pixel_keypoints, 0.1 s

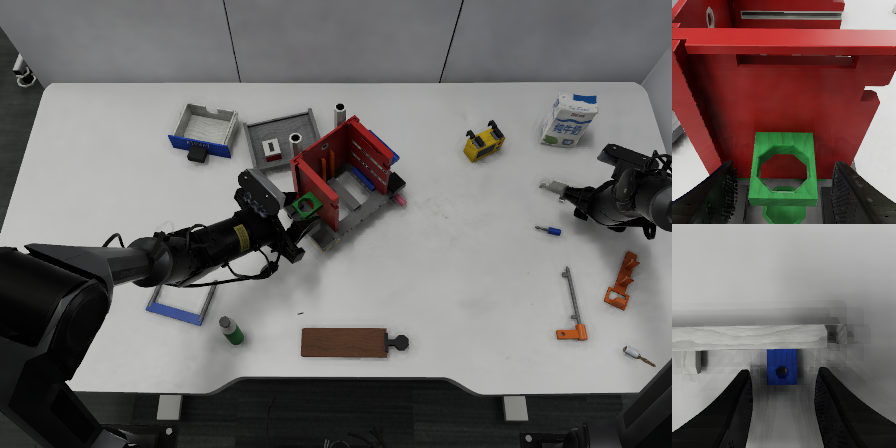R 447 -20 916, 14 10 99, 92 36 -17, 33. L -54 -21 835, 66 -29 70, 65 68 -33, 49. Camera 840, 0 -43 -90

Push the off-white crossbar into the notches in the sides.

R779467508737471508771488507 L412511504484500503455453504
